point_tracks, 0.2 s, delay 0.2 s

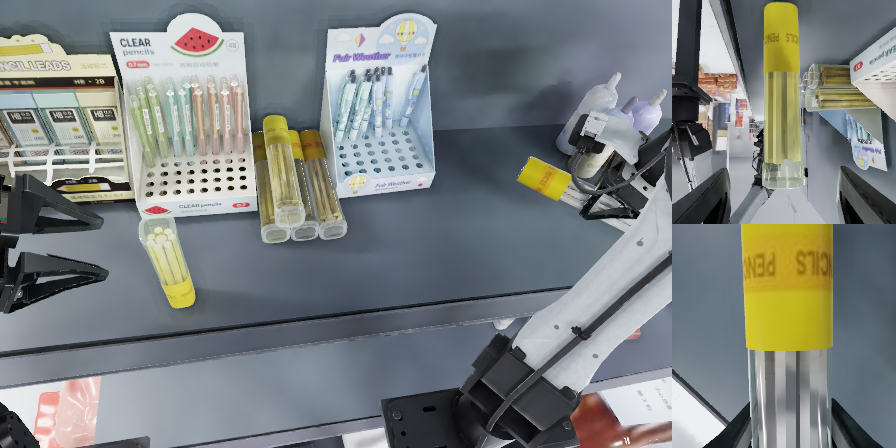R 350 -29 641, -33 42 84, 56 -63 54, 36. L -239 24 457, 75 13 65, -32 -79 52, 60. Camera 546, 8 -57 -82
0: (677.3, 153.9, 0.540)
1: (588.5, 215.5, 0.626)
2: (599.5, 190.2, 0.656)
10: (-73.9, 233.9, 0.379)
11: (87.2, 216.3, 0.478)
12: (90.8, 284.0, 0.436)

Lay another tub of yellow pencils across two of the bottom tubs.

0: (643.3, 135.6, 0.512)
1: (557.2, 189.8, 0.610)
2: (563.0, 181.3, 0.620)
10: (-74.0, 233.8, 0.379)
11: (87.2, 216.2, 0.478)
12: (90.8, 284.1, 0.436)
